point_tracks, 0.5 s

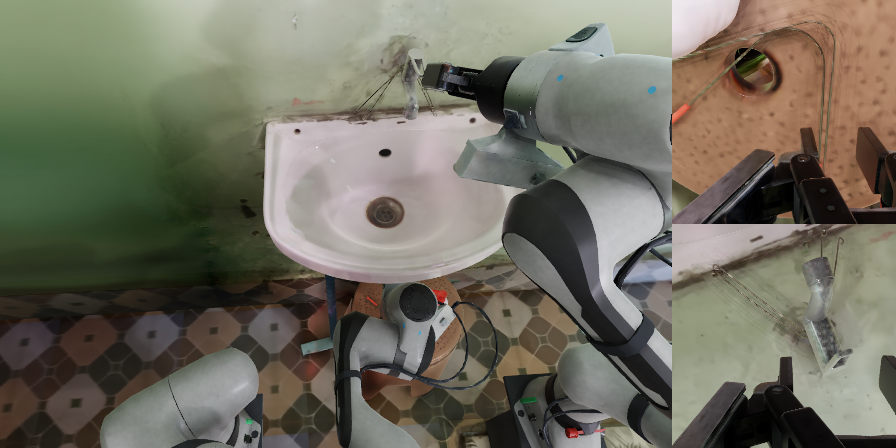R 149 -193 644, -36 -34 87, -91 -9 -41, 55. L 131 224 1176, -4 25 97, -65 73 -21, 30. Camera 1511, 4 -51 -86
0: (504.5, 90.9, 0.539)
1: (467.6, 88.0, 0.659)
2: (422.7, 76.4, 0.628)
10: (396.7, 310.9, 1.060)
11: (382.3, 322.0, 1.170)
12: (394.9, 306.5, 1.181)

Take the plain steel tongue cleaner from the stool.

0: (501.1, 82.5, 0.534)
1: (463.2, 81.4, 0.654)
2: (418.4, 67.6, 0.621)
10: (398.3, 311.0, 1.058)
11: (385.1, 322.8, 1.169)
12: (397.7, 307.4, 1.179)
